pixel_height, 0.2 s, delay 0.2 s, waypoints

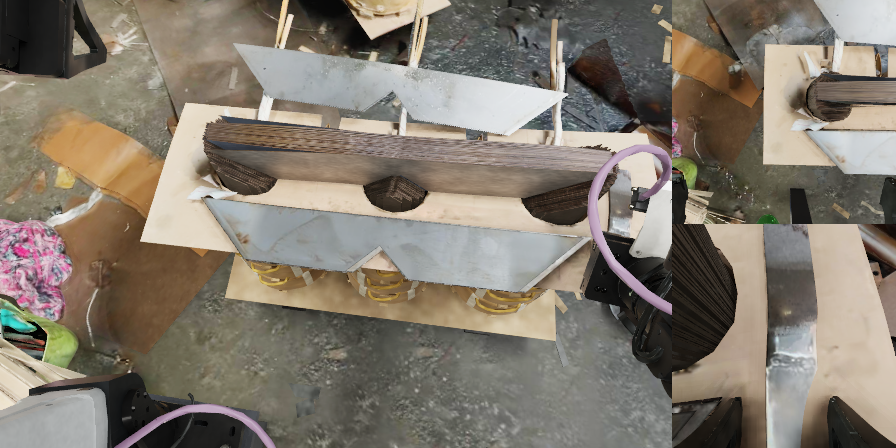R 287 542 180, 17 76 62, 96 0 -27, 40. L -250 264 261, 5 90 44, 99 0 -11, 90. Camera 559, -7 92 38, 100 8 0

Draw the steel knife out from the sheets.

R618254015497500501495
